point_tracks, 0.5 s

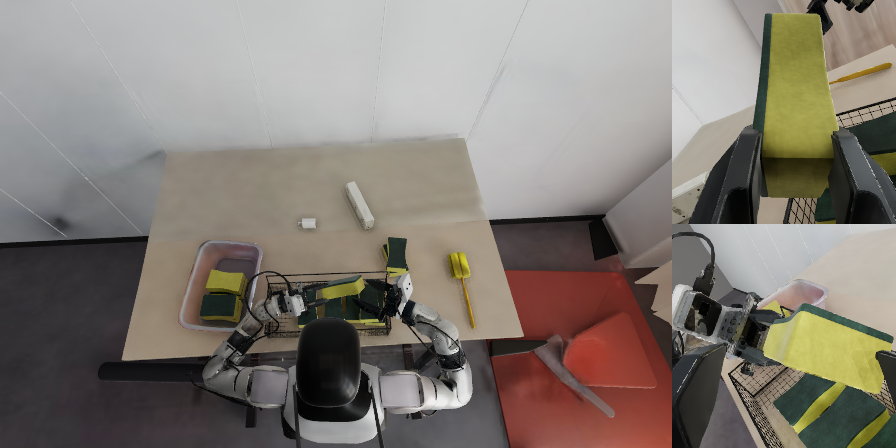R 71 173 929, -89 -33 31, 43 -45 78, 79. L -20 182 973, 96 -26 7, 26 96 2, 28. Camera 1110, -2 -50 -86
0: (408.2, 309.8, 0.892)
1: (356.2, 303.1, 0.890)
2: (370.7, 280.2, 0.968)
10: (285.3, 303.8, 0.964)
11: (330.9, 299.9, 0.973)
12: (326.2, 282.9, 0.972)

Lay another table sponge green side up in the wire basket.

0: (414.7, 299.9, 0.876)
1: (362.1, 309.5, 0.882)
2: (372.4, 282.4, 0.961)
10: (284.1, 300.7, 0.952)
11: (329.2, 301.4, 0.974)
12: (329.0, 291.4, 0.964)
